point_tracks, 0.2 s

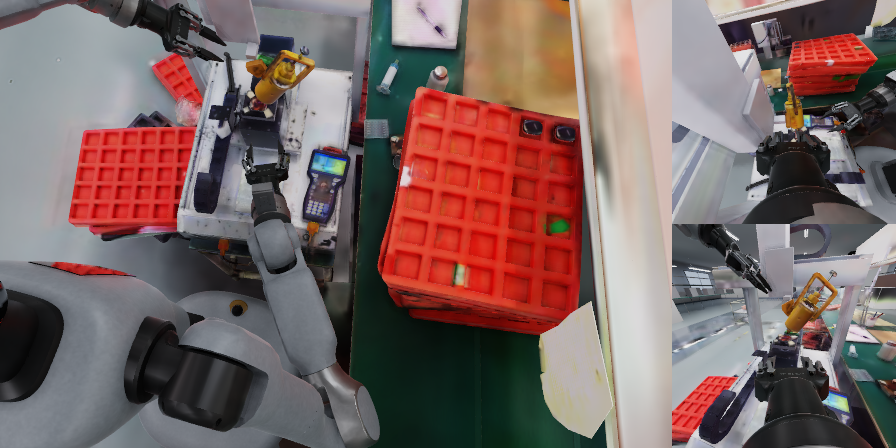R -166 -188 1028, -14 -78 61, 99 -14 5, 60. L -244 -365 928, 69 16 70, -9 99 -14, 35. Camera 1116, 1 -27 -96
0: (267.5, 180.9, 0.955)
1: (247.9, 146.1, 1.026)
2: (282.0, 141.7, 1.031)
10: (166.0, 23.5, 0.843)
11: (219.0, 63.4, 0.924)
12: (222.3, 39.1, 0.932)

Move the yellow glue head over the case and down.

0: (267.3, 180.5, 0.955)
1: (247.8, 145.6, 1.025)
2: (281.8, 141.3, 1.030)
10: (162.6, 22.0, 0.838)
11: (216.0, 62.4, 0.919)
12: (219.5, 37.8, 0.926)
